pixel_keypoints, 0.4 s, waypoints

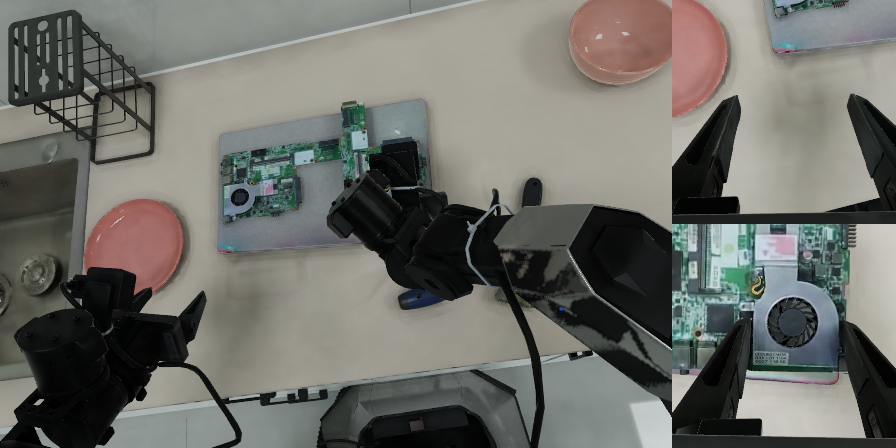R 95 -28 690, 9 -36 93, 98 -12 -14, 51. L -201 92 613, 20 -48 85, 98 3 -21, 67. Camera 720, -18 -33 -93

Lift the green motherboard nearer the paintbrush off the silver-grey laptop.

R551540531554485519576488523 L320657540404579536346565536
